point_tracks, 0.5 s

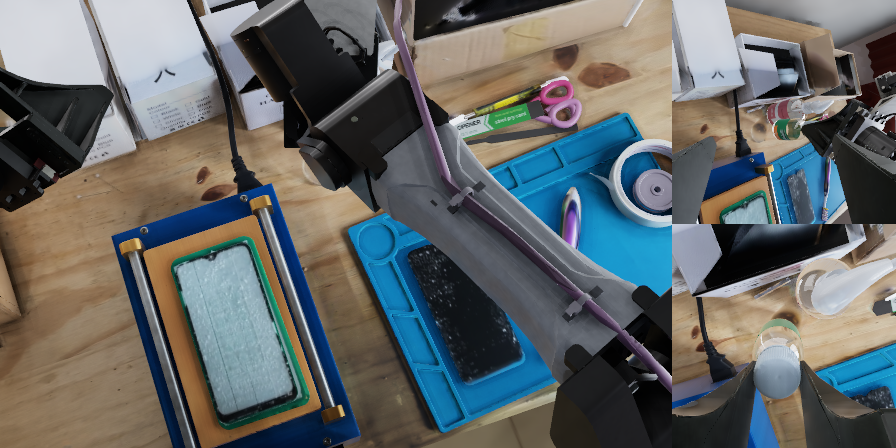R -10 -106 855, -5 -38 92, 100 -1 5, 31. L -216 -87 714, 27 -76 60, 72 -25 -64, 87. Camera 952, 0 -30 -96
0: (331.5, 149.6, 0.744)
1: (298.2, 111.4, 0.853)
2: (352.4, 111.4, 0.856)
10: (-14.2, 229.6, 0.642)
11: (99.0, 90.4, 0.680)
12: (27.1, 135.2, 0.748)

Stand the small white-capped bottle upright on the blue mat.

0: (400.2, 185.1, 0.726)
1: (363.2, 144.0, 0.837)
2: (406.5, 142.7, 0.839)
10: (-14.2, 229.6, 0.642)
11: (99.1, 90.4, 0.680)
12: (27.0, 135.1, 0.748)
